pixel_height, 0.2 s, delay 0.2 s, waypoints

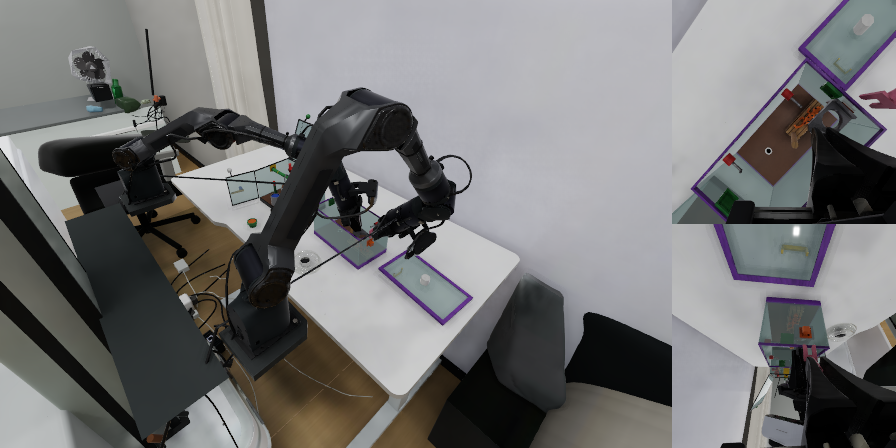R 114 504 626, -40 75 52, -74 7 -67, 9. L 63 544 694, 36 93 -2, -13 3 -99, 10. Camera 653, 0 61 79, 100 0 0

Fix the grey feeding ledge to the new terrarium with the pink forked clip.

R381228155500500501491 L358224114508507505490
